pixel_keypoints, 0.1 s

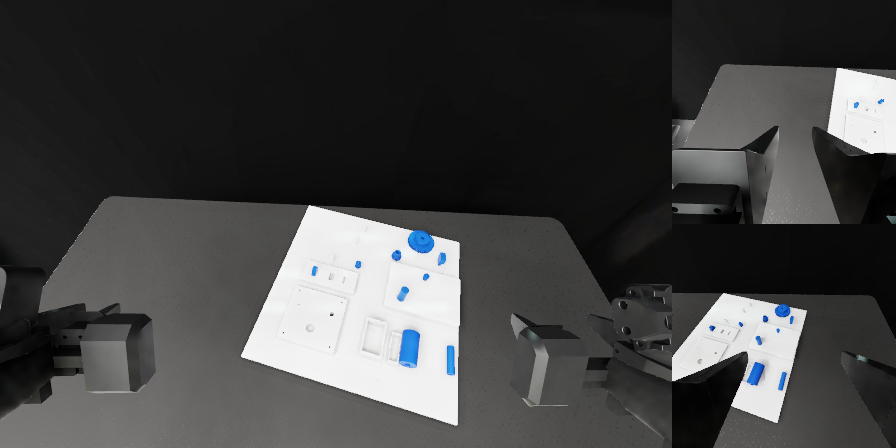R 244 110 326, -7 -19 98, 100 3 7, 86. L -256 94 314, -6 -18 98, 100 3 7, 32. Camera 581, 6 -62 -78

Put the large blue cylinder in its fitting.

R853781500 L119772450271635469222636468
